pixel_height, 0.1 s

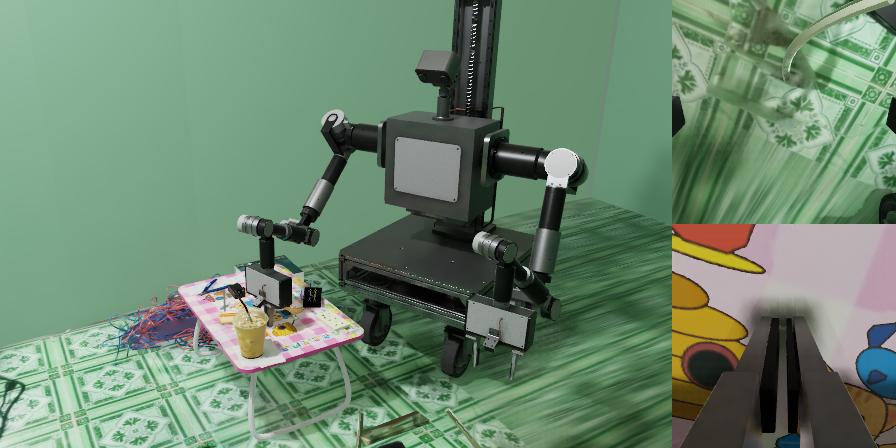R -193 870 1549, -1 100 -1, -73 0 69, 3. L 376 811 1230, -2 100 -4, -80 0 60, 82. Base. Camera 882, 0 34 94, 100 0 0

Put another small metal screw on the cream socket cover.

R270322013501500499497 L494367071500500500500 B500500500
